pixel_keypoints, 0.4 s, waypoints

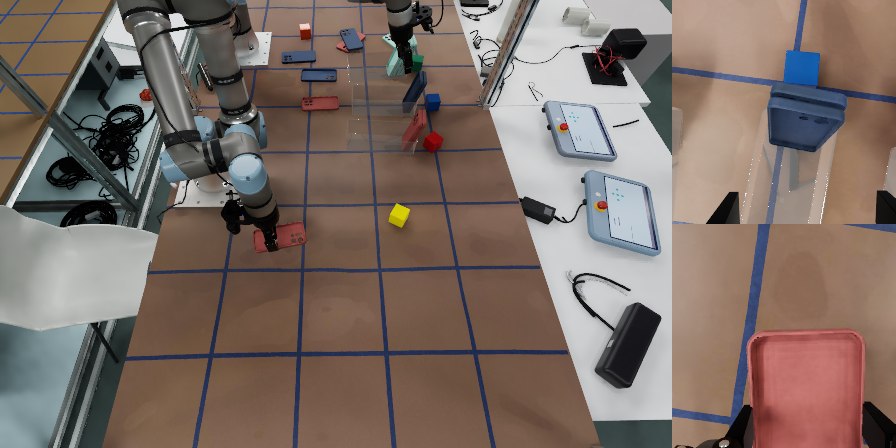R -181 40 1021, 3 49 87, -20 -85 49, 72. L 245 -564 1248, 25 46 85, 16 85 -50, 88. Camera 1006, -1 -50 -87

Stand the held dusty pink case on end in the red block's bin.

R457412533472458541460435524 L551187445558256447530235440
